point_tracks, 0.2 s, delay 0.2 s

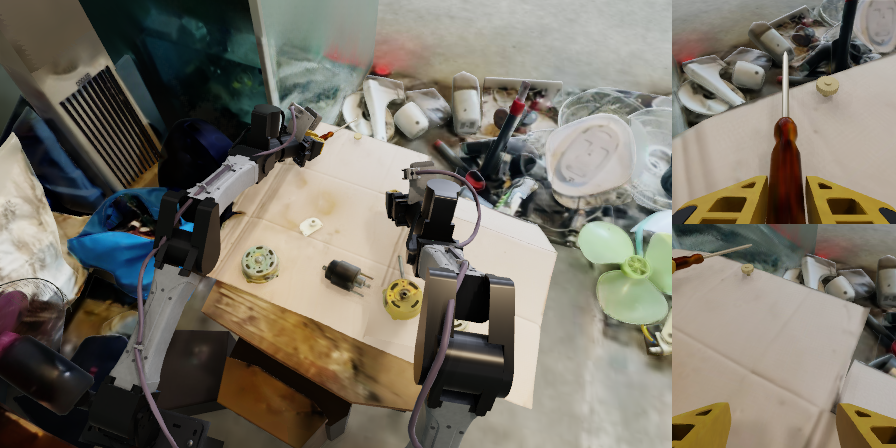R 155 -67 874, -12 -52 85, 99 -11 7, 51. L -49 -215 1034, 68 -29 67, 66 64 -39, 17. Camera 811, 0 -53 -85
0: (424.7, 221.6, 0.772)
1: (391.8, 194.7, 0.871)
2: (424.0, 191.4, 0.876)
10: (280.8, 147.5, 0.953)
11: (321.7, 144.0, 1.027)
12: (312.3, 135.8, 1.041)

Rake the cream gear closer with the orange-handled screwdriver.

0: (422.4, 217.6, 0.773)
1: (389.0, 190.8, 0.871)
2: (420.8, 186.6, 0.876)
10: (279.4, 144.1, 0.947)
11: (321.1, 139.8, 1.018)
12: (313.2, 132.4, 1.031)
